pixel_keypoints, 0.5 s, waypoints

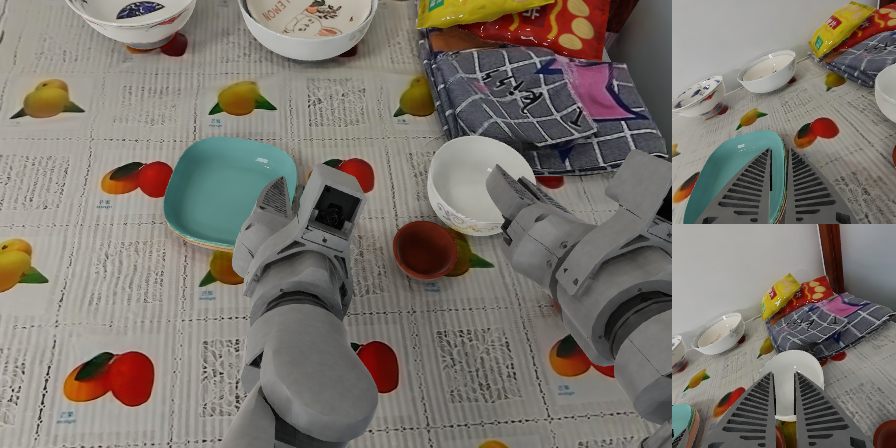R 182 -42 572, -9 -45 89, 89 36 27, 25. L -50 -35 618, -9 -44 89, 90 34 26, 20. Camera 574, 7 -51 -86

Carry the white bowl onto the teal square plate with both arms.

R725521499653425498692452501 L461531501476466502440445500
